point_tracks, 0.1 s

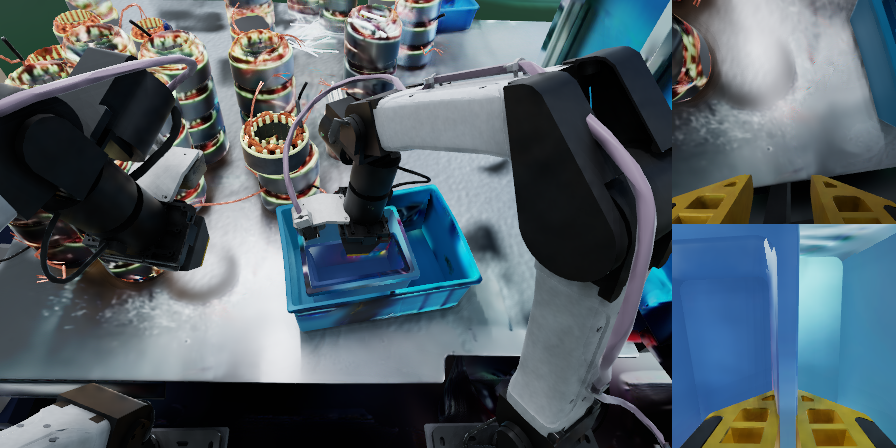R 26 34 633, -15 64 75, -17 -76 62, 2. L -185 29 458, 4 34 94, 99 14 -9, 29. Camera 569, 1 -63 -77
0: (367.8, 192.6, 0.543)
1: (353.5, 251.3, 0.626)
2: (350.7, 240.1, 0.640)
10: (117.8, 210.6, 0.345)
11: (195.5, 252.3, 0.456)
12: (155.5, 246.0, 0.460)

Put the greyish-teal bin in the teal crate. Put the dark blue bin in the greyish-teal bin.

0: (371.4, 199.0, 0.548)
1: (355.2, 257.3, 0.629)
2: (352.5, 247.3, 0.641)
10: (117.8, 210.5, 0.345)
11: (195.5, 252.3, 0.456)
12: (155.5, 245.9, 0.460)
